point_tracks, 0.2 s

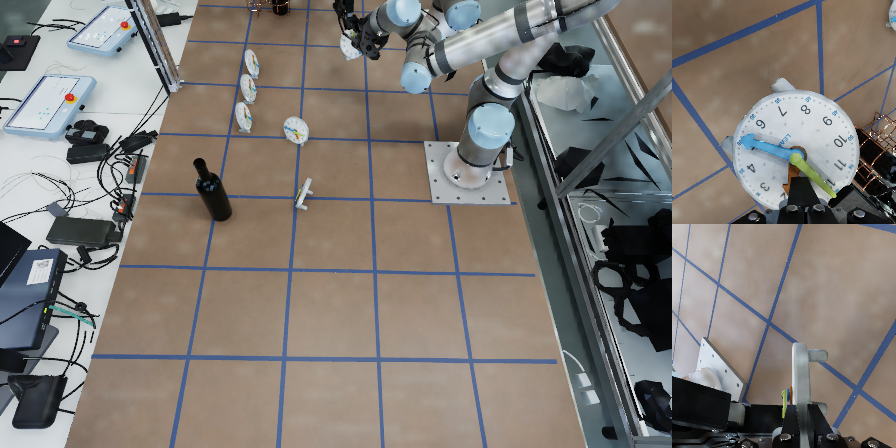R 41 -645 1240, 25 91 34, -34 -25 91, 10. L 73 -612 1236, -33 -24 91, -83 -39 -40, 0. Camera 1008, 4 -48 -88
0: (339.4, -15.5, 1.199)
1: (350.3, 24.7, 1.226)
2: (346.9, 26.8, 1.253)
10: (373.9, 26.8, 1.127)
11: (355.9, 33.6, 1.232)
12: (360.8, 37.2, 1.240)

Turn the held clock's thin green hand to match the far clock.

0: (339.4, -15.5, 1.199)
1: (349.8, 25.1, 1.230)
2: (347.4, 26.5, 1.249)
10: (368.7, 25.2, 1.121)
11: (351.0, 32.3, 1.226)
12: (356.1, 35.9, 1.234)
